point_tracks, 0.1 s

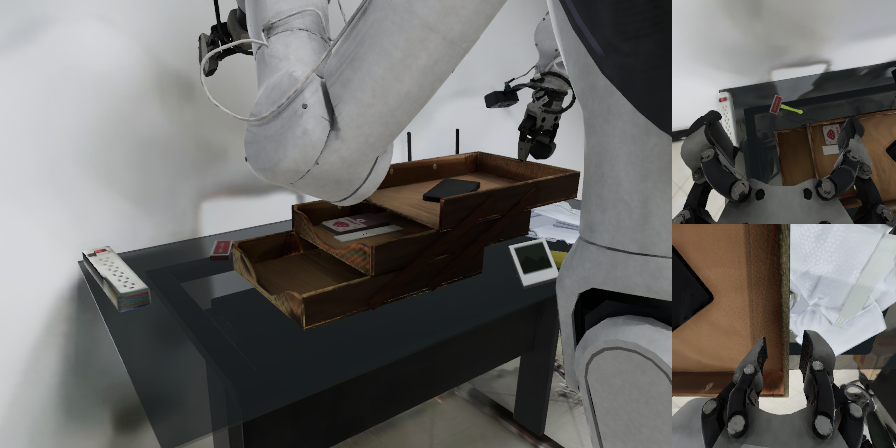R 409 -144 1096, -12 86 49, 84 -17 51, 39. L -153 -262 854, -34 32 89, 91 -15 40, 120. Camera 389, -1 -95 -32
0: (547.9, 100.4, 1.037)
1: (520.4, 157.5, 1.081)
2: (538.5, 154.5, 1.111)
10: (257.8, 16.0, 0.747)
11: (283.4, 63.9, 0.882)
12: (200.1, 66.4, 0.826)

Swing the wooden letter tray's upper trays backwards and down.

0: (559.1, 73.6, 1.008)
1: (530.0, 133.3, 1.053)
2: (548.8, 130.8, 1.083)
